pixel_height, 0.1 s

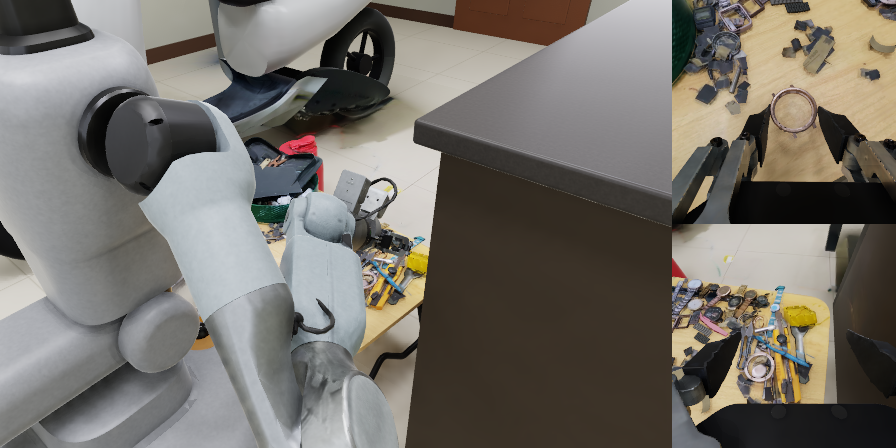R 100 595 829, 43 58 70, 84 2 -54, 92. L -190 708 950, 60 77 22, 34 0 -94, 44. Camera 752, 0 56 83, 100 0 0

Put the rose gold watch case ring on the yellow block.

L260245047499503501456
